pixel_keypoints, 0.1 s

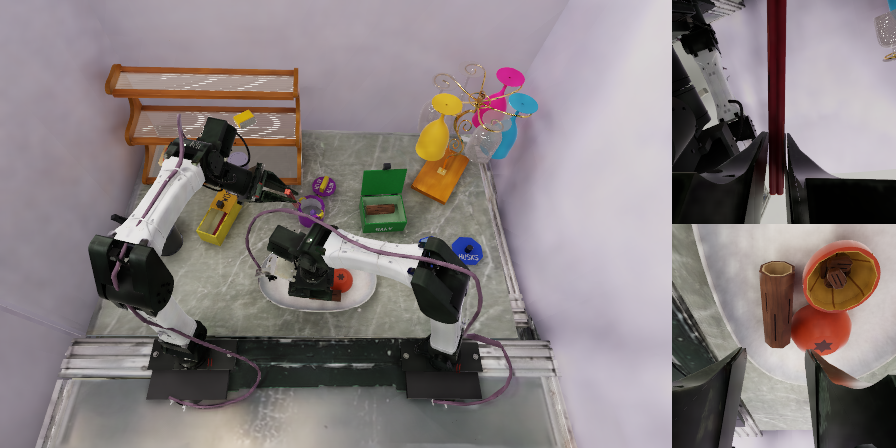R -30 159 931, -12 47 87, 6 -88 48, 46. L -102 -61 810, 83 29 48, 25 -96 15, 11. Camera 976, 5 -48 -87

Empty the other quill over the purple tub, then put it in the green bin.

R492575535485619531487578533 L402430500455452499453465501
